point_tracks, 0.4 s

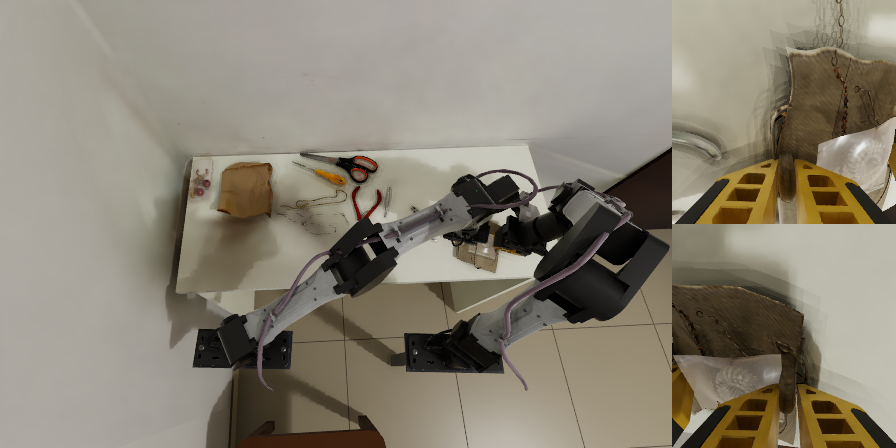R 405 52 871, -27 31 91, 92 35 15, 9. L 317 30 882, 27 32 91, 92 19 -34, 9. Camera 839, 1 -38 -92
0: (539.6, 230.7, 0.762)
1: (495.8, 243.3, 0.869)
2: (505.9, 247.3, 0.873)
10: (466.7, 220.6, 0.773)
11: (469.5, 237.4, 0.877)
12: (457.5, 235.1, 0.887)

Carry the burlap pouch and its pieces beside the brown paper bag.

0: (540.9, 229.3, 0.759)
1: (497.9, 242.3, 0.867)
2: (506.1, 245.6, 0.871)
10: (467.2, 219.7, 0.767)
11: (468.8, 236.5, 0.872)
12: (459.0, 234.6, 0.880)
